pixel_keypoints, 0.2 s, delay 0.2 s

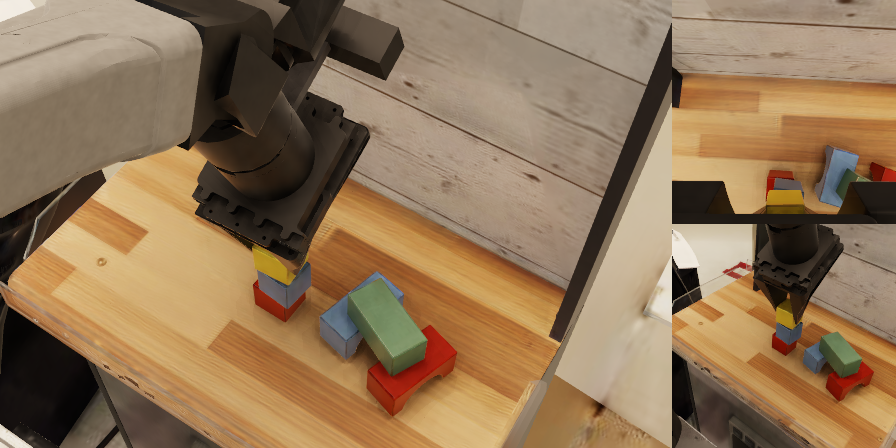R -43 21 638, 21 27 94, 86 41 -31, 26. Camera 606, 0 -59 -81

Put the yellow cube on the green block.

R383439441438506445461528456
